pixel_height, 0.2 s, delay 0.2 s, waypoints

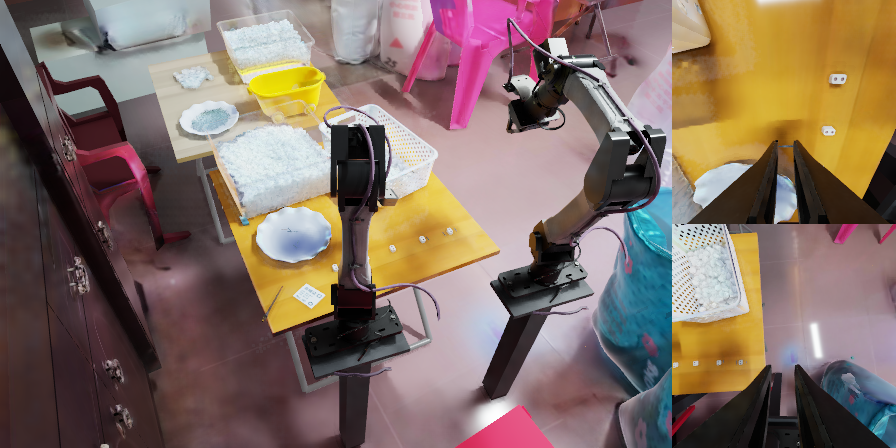R 419 732 1015, -17 87 45, 94 1 34, 23. L 52 930 894, 9 100 3, 40 -1 -92, 15. Camera 991, 0 72 69, 100 1 0

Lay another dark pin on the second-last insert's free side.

R515128259500500500501 L383226061500496501499
